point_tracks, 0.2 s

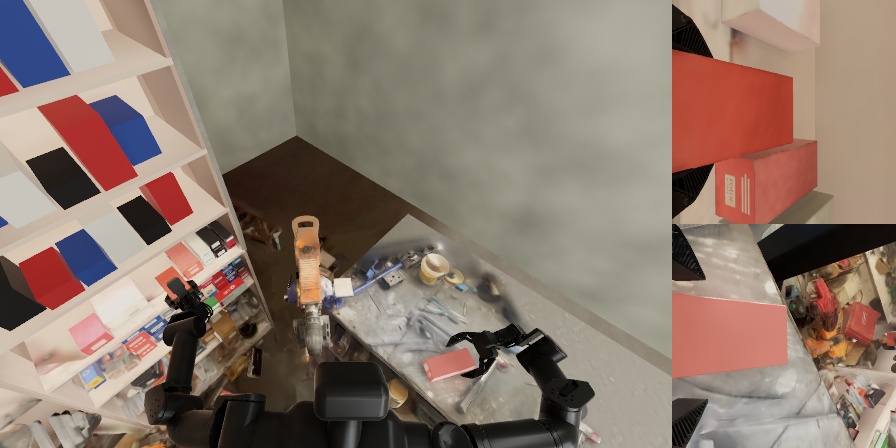R 428 510 1099, -69 59 42, -25 -74 62, 98. L -684 285 1290, -66 -14 74, 67 -56 49, 81. Camera 1206, 1 -65 -76
0: (481.0, 348.7, 1.048)
1: (460.1, 379.1, 1.062)
2: (444.3, 346.1, 1.136)
10: (186.4, 298.7, 1.202)
11: (189.0, 282.1, 1.315)
12: (167.4, 297.6, 1.265)

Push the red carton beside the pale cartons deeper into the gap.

0: (475.8, 351.8, 1.057)
1: (455.2, 382.1, 1.070)
2: (439.8, 349.3, 1.144)
10: (184.0, 294.9, 1.220)
11: (182.7, 281.9, 1.324)
12: (170.0, 291.0, 1.294)
